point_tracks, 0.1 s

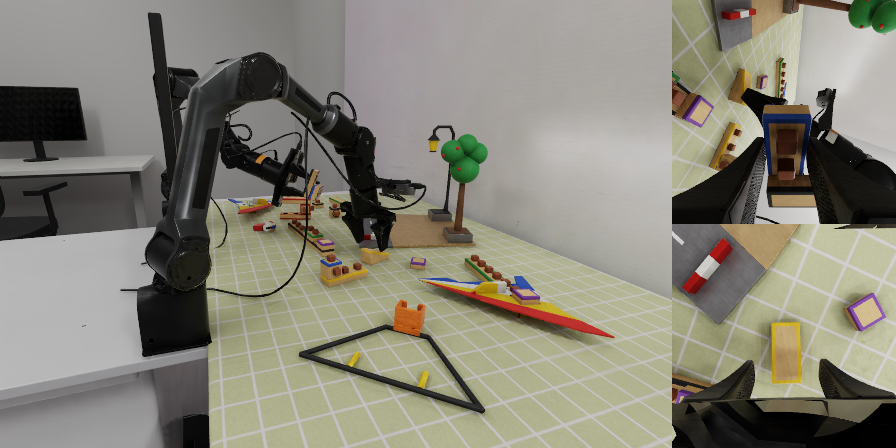R 79 37 831, 18 88 44, 68 21 -71, 62. L -59 -84 888, 88 40 -27, 36 -92 -17, 31. Camera 319, 1 -96 -28
0: (363.6, 190.9, 0.778)
1: (358.2, 236.2, 0.860)
2: (385.7, 245.2, 0.802)
10: (269.2, 170.5, 0.920)
11: (314.8, 178.6, 0.883)
12: (307.2, 198.6, 0.892)

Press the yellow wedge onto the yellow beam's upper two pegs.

0: (364.4, 196.0, 0.782)
1: (359.3, 240.6, 0.863)
2: (386.7, 249.6, 0.806)
10: (269.2, 170.5, 0.920)
11: (312.5, 184.8, 0.886)
12: (309.5, 192.7, 0.890)
